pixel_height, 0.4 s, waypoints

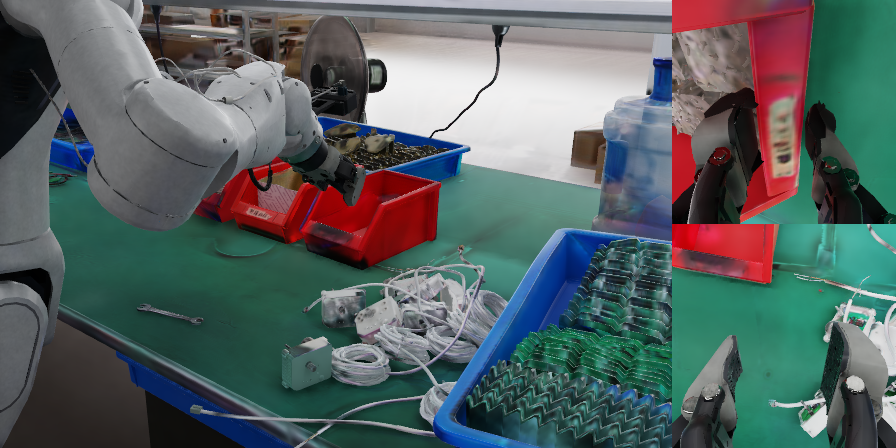R 9 334 1114, 41 64 65, 85 0 -53, 56. L -297 481 1534, 29 92 26, -58 38 -72, 30. Camera 525, 0 33 94, 100 0 0

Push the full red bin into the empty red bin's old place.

R342188191500500500499 L199197045501500500526
